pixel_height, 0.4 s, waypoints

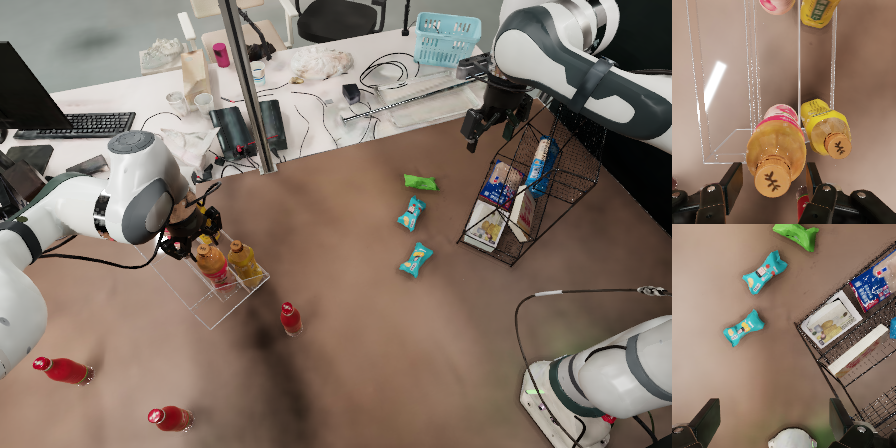R 345 597 583, 8 99 -15, 93 -2 36, 88. L -314 759 404, 3 100 -2, 69 0 73, 57. Camera 1047, 0 85 53, 100 0 0

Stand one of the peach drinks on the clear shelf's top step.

L205251278502501503460
